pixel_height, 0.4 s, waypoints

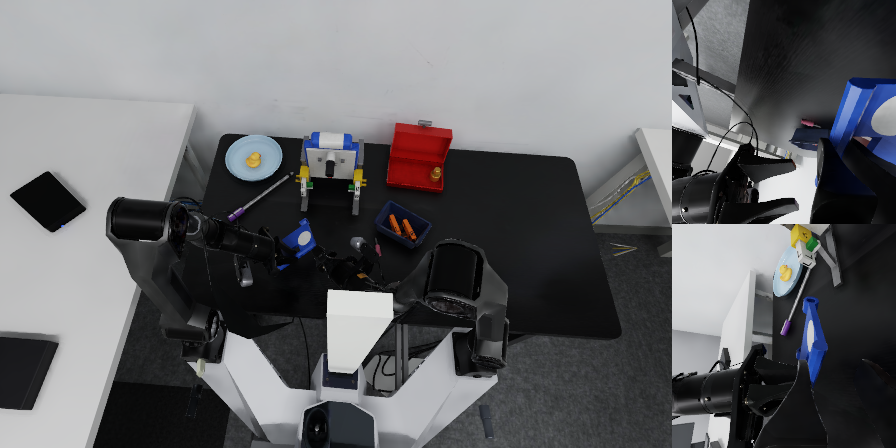R -19 832 352, -57 39 72, 52 85 -6, 38. L -98 869 360, 74 67 6, -31 26 92, 14. Camera 988, 2 89 46, 100 -2 0

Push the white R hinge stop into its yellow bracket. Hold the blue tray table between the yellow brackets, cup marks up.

R311246134499500500492 L291257119500500500486
